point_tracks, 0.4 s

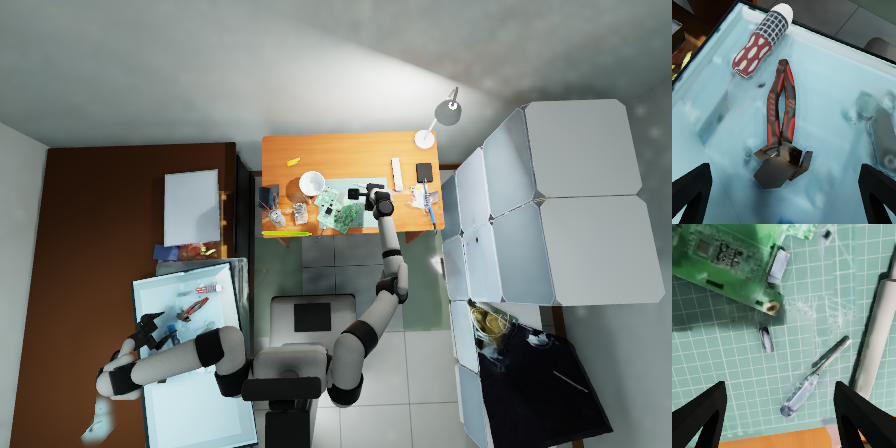R 143 -96 1442, -12 11 99, 9 -99 12, 60. L -629 370 1304, 56 -32 76, 63 76 -14, 82. Camera 1465, 0 -19 -98
0: (377.6, 195.1, 1.324)
1: (369.9, 210.2, 1.437)
2: (371.3, 191.2, 1.447)
10: (135.8, 341.5, 1.213)
11: (175.6, 333.9, 1.297)
12: (160.3, 312.1, 1.312)

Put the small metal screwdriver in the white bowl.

0: (370.7, 193.1, 1.331)
1: (368.3, 210.6, 1.441)
2: (367.7, 191.8, 1.457)
10: (135.8, 341.5, 1.213)
11: (175.6, 334.0, 1.297)
12: (160.3, 312.1, 1.312)
